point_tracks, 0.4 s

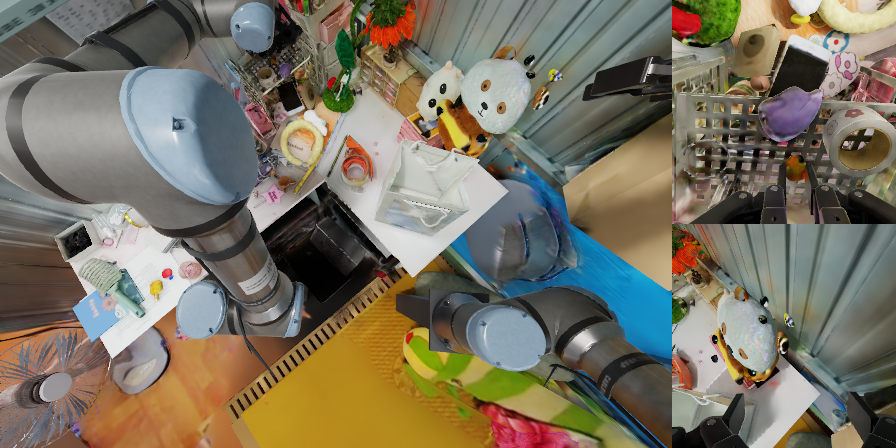R 405 -187 363, 8 -26 96, 100 6 -7, 87. L -192 -484 738, -15 4 99, -68 72 -13, 19. Camera 735, -6 -23 -97
0: (740.8, 65.1, 0.247)
1: (579.1, 92.7, 0.366)
2: (659.4, 94.8, 0.359)
10: (264.9, 24.5, 0.619)
11: (265.3, 62.3, 0.735)
12: (275.0, 53.8, 0.740)

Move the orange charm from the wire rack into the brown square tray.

0: (740.9, 65.1, 0.247)
1: (579.1, 92.6, 0.366)
2: (659.5, 94.8, 0.359)
10: (264.4, 24.3, 0.562)
11: (268.7, 64.9, 0.679)
12: (273.1, 59.4, 0.682)
